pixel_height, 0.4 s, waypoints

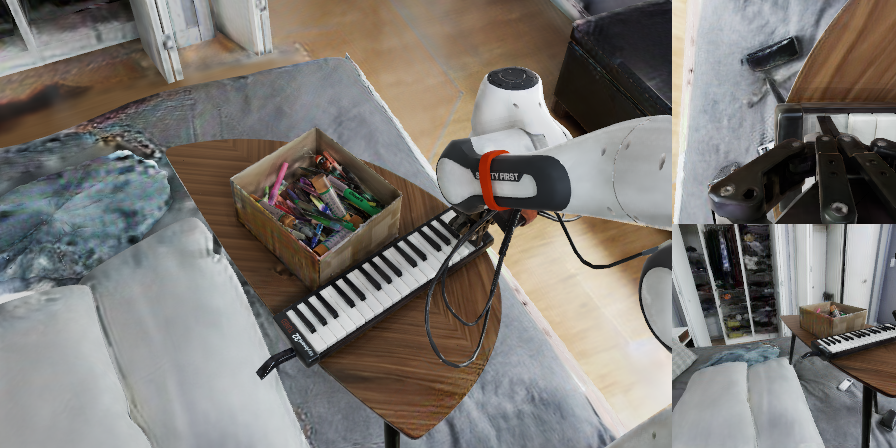R 245 928 720, 1 100 -2, -79 0 -61, 0. Camera 973, 1 78 63, 100 -1 0

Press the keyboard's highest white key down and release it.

R475234060502500501500
